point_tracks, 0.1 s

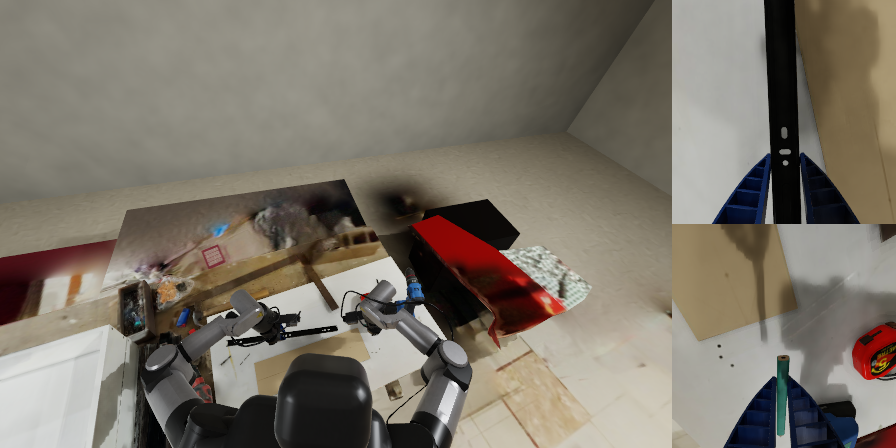R 143 412 1155, 0 58 81, -8 -81 58, 8. L -216 449 1145, 30 62 73, 15 72 -68, 24. Camera 1229, 3 -69 -73
0: (374.4, 315.7, 1.057)
1: (371.6, 328.7, 1.146)
2: (370.6, 321.6, 1.163)
10: (268.7, 324.2, 1.058)
11: (282.7, 340.4, 1.130)
12: (282.5, 329.8, 1.160)

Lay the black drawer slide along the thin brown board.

0: (374.5, 315.7, 1.056)
1: (371.7, 327.5, 1.148)
2: (370.9, 322.5, 1.160)
10: (268.9, 324.1, 1.058)
11: (283.0, 337.3, 1.138)
12: (282.9, 332.4, 1.152)
